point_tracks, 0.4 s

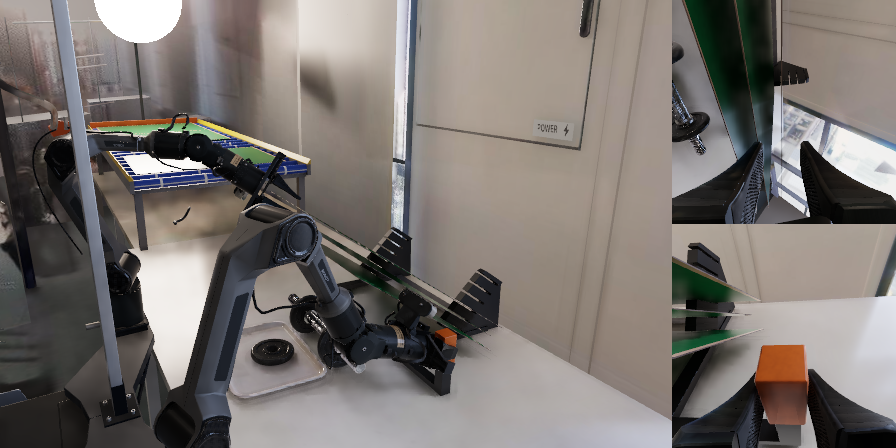R 202 230 990, 78 20 59, 52 30 -80, 31. L -96 -45 1138, 85 50 17, 51 -86 2, 29. Camera 610, 0 -96 -29
0: (398.4, 342.6, 0.920)
1: (435.0, 340.5, 1.011)
2: (453.9, 353.9, 0.970)
10: (242.1, 174.2, 1.118)
11: (296.9, 193.5, 1.139)
12: (285.4, 212.9, 1.138)

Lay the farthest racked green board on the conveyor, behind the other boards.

0: (398.3, 342.5, 0.920)
1: (440.5, 344.5, 0.998)
2: (447.8, 349.6, 0.982)
10: (244.5, 175.1, 1.119)
11: (299.0, 194.8, 1.140)
12: (287.5, 213.9, 1.139)
